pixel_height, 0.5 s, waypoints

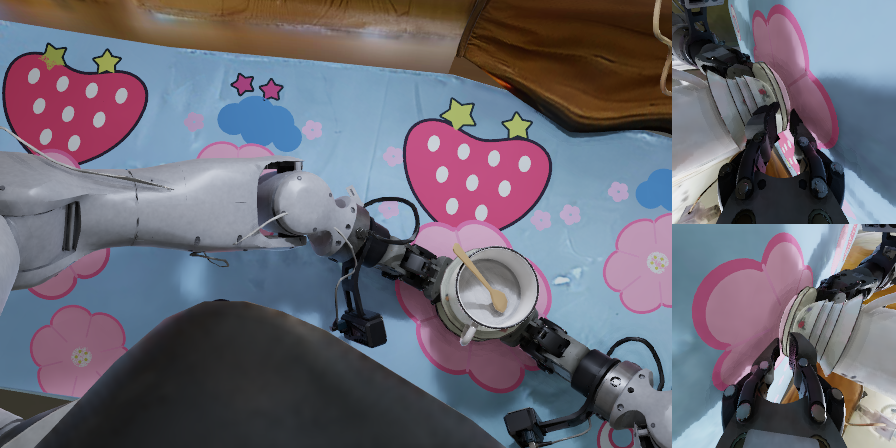R 229 1030 61, -68 51 53, -40 -86 31, 12. L 139 1030 114, 79 50 -34, -46 86 20, 12. Camera 1053, 0 98 18, 100 0 0

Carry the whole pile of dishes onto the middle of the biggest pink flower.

R510324022500500500515 L440283022500500501515
